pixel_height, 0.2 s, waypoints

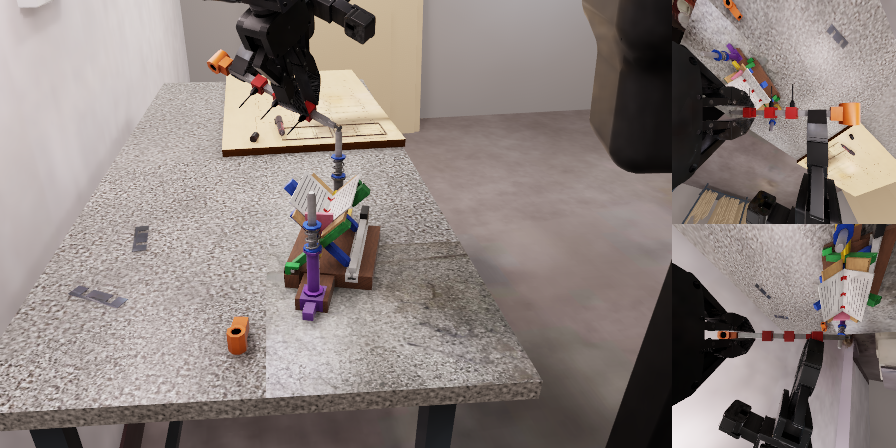R -148 207 878, -57 48 -67, -3 -82 -57, 10. L -47 236 801, 25 88 41, 57 -47 67, 20. Camera 499, 0 48 88, 100 0 0

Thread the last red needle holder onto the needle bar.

R242070292500500500490 L300099266500500501480
